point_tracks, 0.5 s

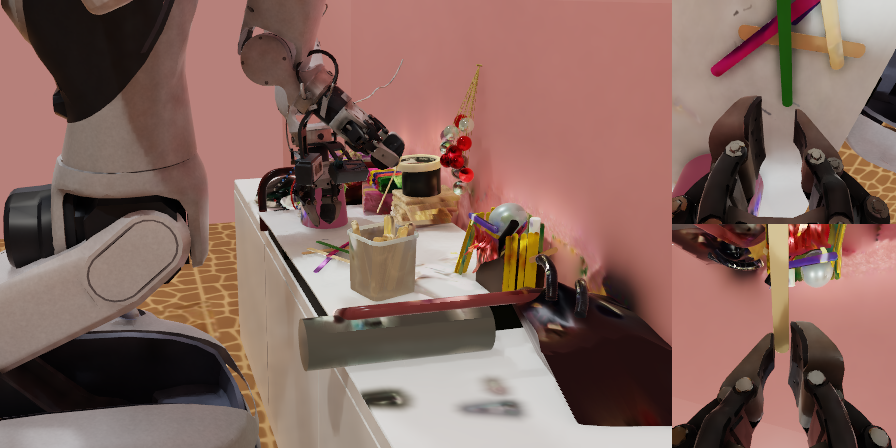R 91 -99 1203, 76 65 5, 20 -30 93, 9. L -26 -5 1480, 13 99 9, -86 16 -49, 21. Camera 466, 0 -96 -29
0: (335.9, 109.0, 1.197)
1: (393.2, 162.3, 1.189)
2: (395.6, 158.0, 1.216)
10: (314.1, 158.6, 1.469)
11: (313.1, 222.9, 1.470)
12: (331.5, 219.6, 1.489)

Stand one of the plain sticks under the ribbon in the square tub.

0: (330.3, 119.0, 1.178)
1: (396.8, 162.5, 1.180)
2: (396.2, 159.0, 1.205)
10: (310.2, 162.2, 1.470)
11: (310.8, 226.5, 1.467)
12: (329.1, 223.0, 1.489)
